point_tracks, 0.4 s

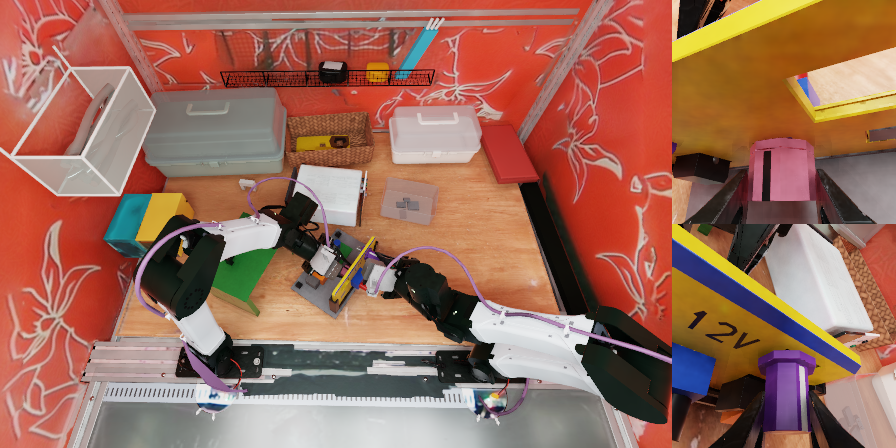R 101 86 807, -53 -44 72, 34 -89 -30, 22. L 18 113 837, 79 51 33, -53 85 -5, 33. Camera 845, -2 -51 -86
0: (412.4, 288.5, 0.720)
1: (374.7, 266.8, 0.813)
2: (381.3, 252.0, 0.801)
10: (303.9, 245.4, 0.797)
11: (337.7, 278.1, 0.836)
12: (349.0, 259.9, 0.839)

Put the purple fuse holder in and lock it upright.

0: (412.7, 286.8, 0.723)
1: (379.2, 259.0, 0.814)
2: (382.7, 252.1, 0.807)
10: (303.9, 245.3, 0.797)
11: (341.3, 272.3, 0.837)
12: (345.5, 265.4, 0.838)
